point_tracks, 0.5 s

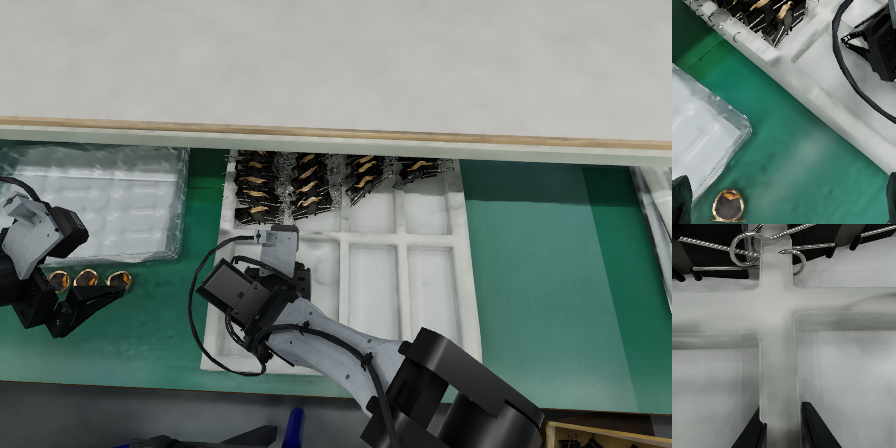R -88 73 704, 4 -33 94, 100 3 -3, 16. L -314 53 518, 48 -8 87, 67 68 -31, 98. Camera 708, 0 -40 -92
0: (273.8, 299.7, 0.591)
1: (276.3, 264.7, 0.705)
2: (296.3, 265.3, 0.704)
10: (-22.6, 284.1, 0.413)
11: (116.8, 298.1, 0.500)
12: (73.5, 234.1, 0.536)

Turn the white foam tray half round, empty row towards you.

0: (275.1, 296.1, 0.578)
1: (267.2, 255.9, 0.689)
2: (310.3, 258.1, 0.686)
10: (-22.7, 284.2, 0.413)
11: (116.9, 298.4, 0.500)
12: (73.4, 234.1, 0.537)
